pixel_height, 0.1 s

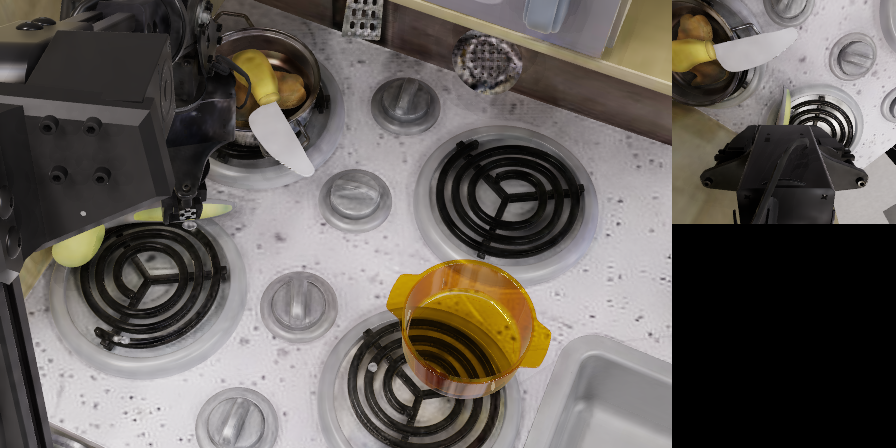R -106 585 383, -10 100 0, 23 3 -97, 46. Camera 660, 0 86 51, 100 0 0

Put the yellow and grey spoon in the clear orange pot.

R180175067497511502499
